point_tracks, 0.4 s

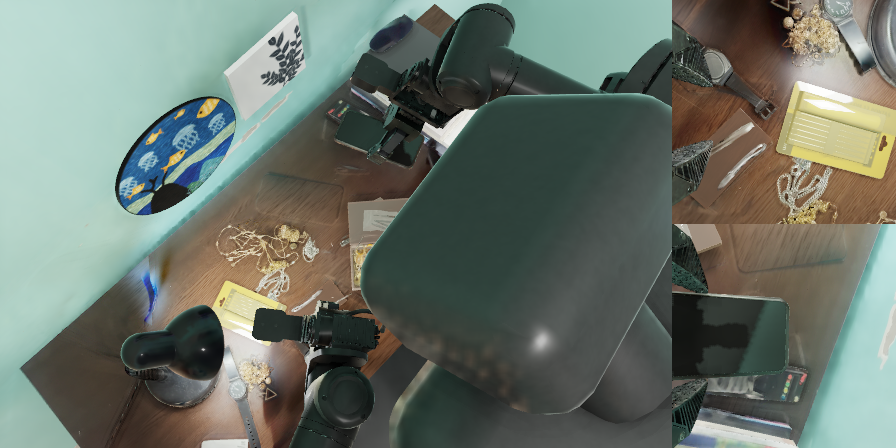R 83 -173 1017, -31 15 94, 38 -89 26, 78. L -35 206 957, -19 20 96, 12 -97 23, 51. Camera 1018, 0 -28 -96
0: (403.2, 117.9, 0.904)
1: (368.4, 159.0, 1.004)
2: (385.9, 118.2, 1.030)
10: (328.4, 332.9, 0.841)
11: (319.9, 313.8, 0.965)
12: (315.1, 351.8, 0.949)

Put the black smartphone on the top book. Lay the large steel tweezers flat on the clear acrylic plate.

0: (419.3, 96.2, 0.899)
1: (385.4, 128.9, 1.005)
2: (398.0, 106.4, 1.020)
10: (329.4, 346.4, 0.837)
11: (323.3, 323.5, 0.960)
12: (310.9, 360.5, 0.944)
